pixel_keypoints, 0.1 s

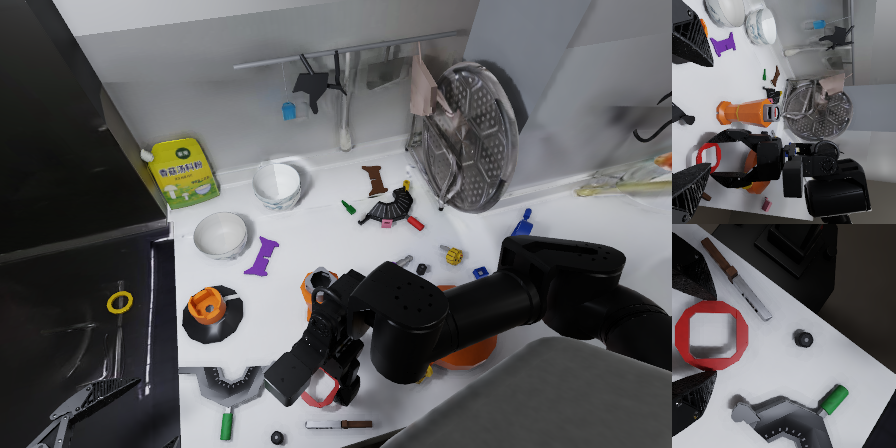R -30 287 668, -17 72 68, -77 -52 36, 71. L -228 238 494, 69 -41 60, 70 60 -39, 92. Camera 766, 0 -56 -83

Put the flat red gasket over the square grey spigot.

R494689496493752509473723486
